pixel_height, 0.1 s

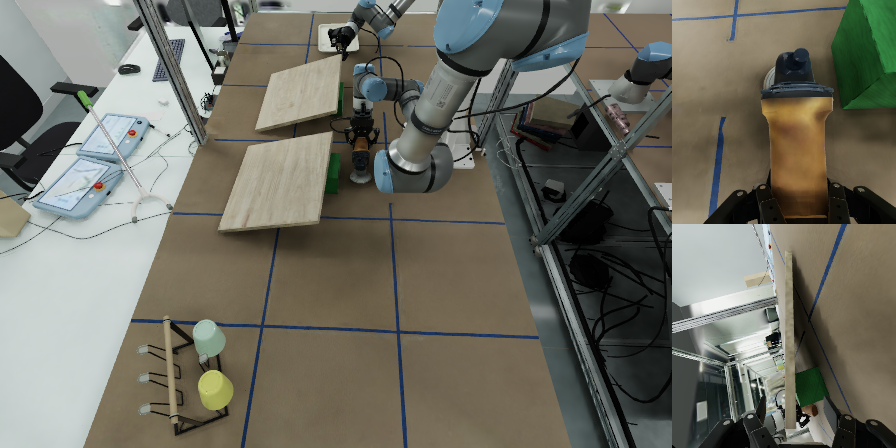R -15 894 1640, -39 11 -91, 31 95 -2, 75. L 93 983 1052, 0 94 -35, -100 2 7, 54. Camera 1000, -1 82 57, 100 1 0

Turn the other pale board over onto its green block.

R335054106500500500501 L361150021501500500461
